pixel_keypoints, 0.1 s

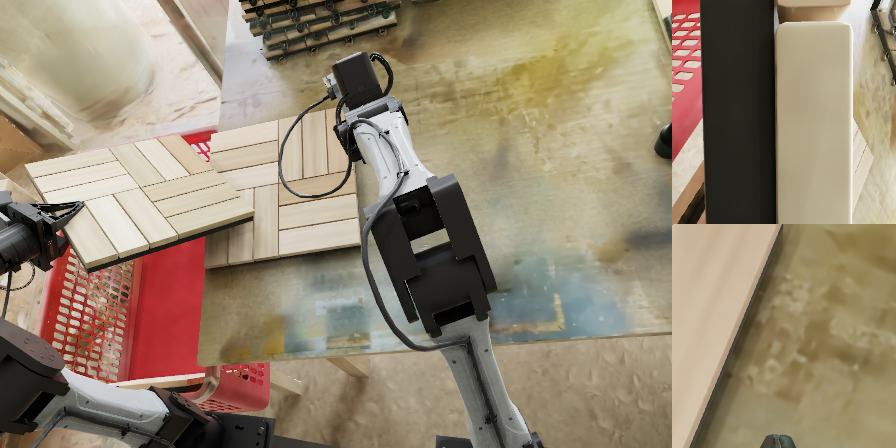R 52 -159 947, -2 -12 99, 87 -49 -4, 0. L -426 -17 895, 49 -46 74, 17 -78 -60, 24. Camera 857, -26 -41 -88

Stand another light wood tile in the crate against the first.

R536358500525369500535360500 L150549445208469458211483443
